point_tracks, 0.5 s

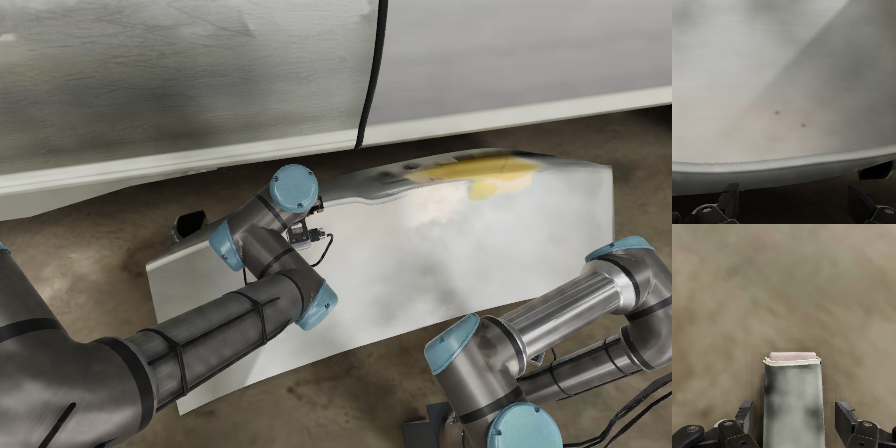R 504 413 1406, 16 51 85, -48 79 -39, 70. L -111 -17 1022, -16 13 98, -96 21 -18, 87. Camera 1432, 8 -41 -91
0: (507.9, 348.6, 1.304)
1: (506.6, 346.5, 1.423)
2: (496.5, 373.2, 1.389)
10: (289.1, 207.5, 0.905)
11: (262.0, 221.5, 1.013)
12: (309.5, 211.4, 1.032)

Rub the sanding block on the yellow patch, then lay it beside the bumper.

0: (514.7, 343.3, 1.248)
1: (513.7, 339.0, 1.371)
2: (501.3, 372.1, 1.329)
10: (289.1, 207.5, 0.905)
11: (261.9, 221.5, 1.013)
12: (309.6, 211.4, 1.032)
